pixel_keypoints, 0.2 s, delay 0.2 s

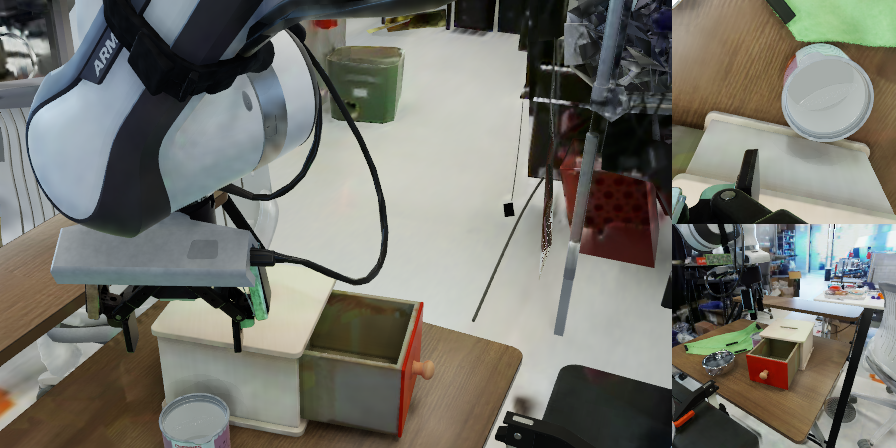R -134 111 703, 0 83 56, -100 0 0, 90. Camera 571, 0 -88 -48

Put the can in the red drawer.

R342587529419740527294740525
